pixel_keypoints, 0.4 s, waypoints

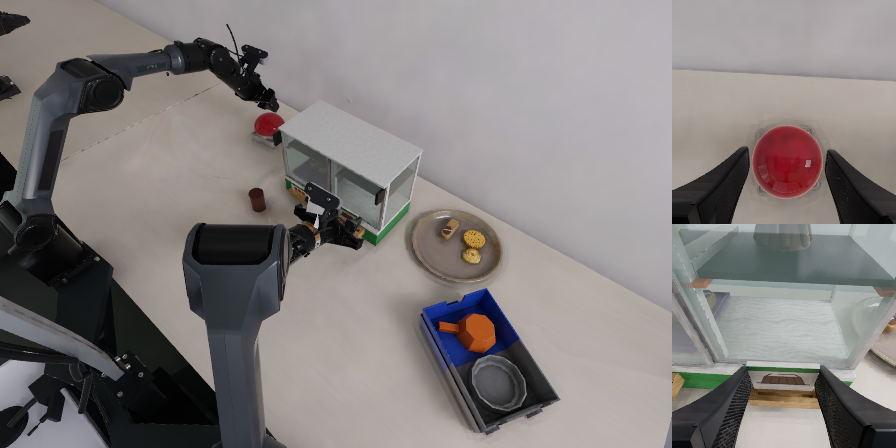R 22 -16 811, 55 -29 78, 80 45 -39, 53. L -193 -334 1010, 36 16 92, 78 49 -39, 65. Camera 698, 0 -63 -78

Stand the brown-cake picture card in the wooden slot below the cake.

R477517499498482499522502502 L404284500442328498418309502
